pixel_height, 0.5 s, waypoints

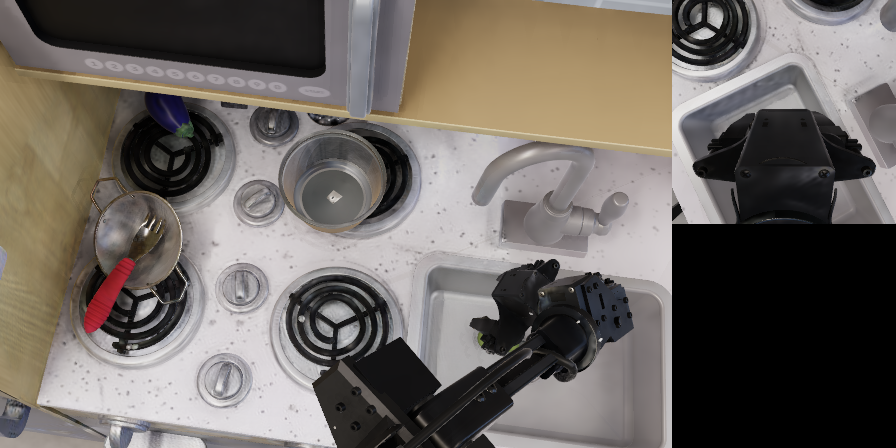R 152 757 220, -34 90 28, 57 -4 82, 44. Camera 821, 0 93 37, 100 0 0

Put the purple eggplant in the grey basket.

R338229108495526495506
